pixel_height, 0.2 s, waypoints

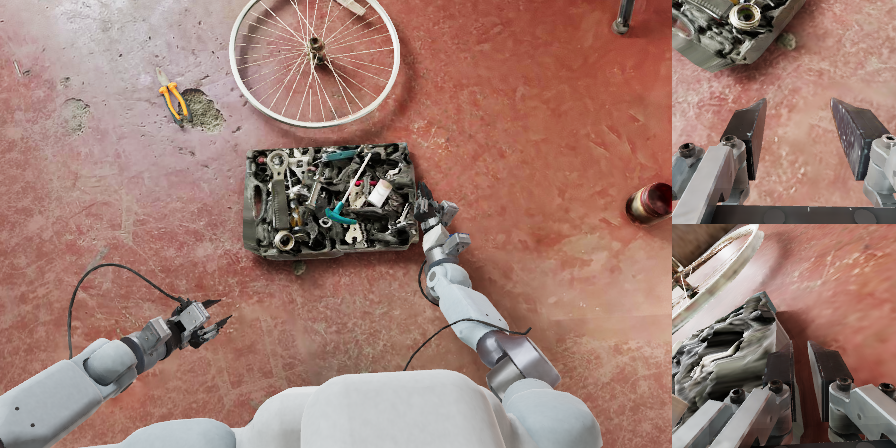R 228 1422 463, -14 31 94, 87 49 -3, 12. L -248 1239 115, 52 74 42, 62 1 -79, 42. Camera 1452, 0 97 24, 100 0 0

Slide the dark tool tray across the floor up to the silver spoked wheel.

R403186038501490503503 L223310213500500500501
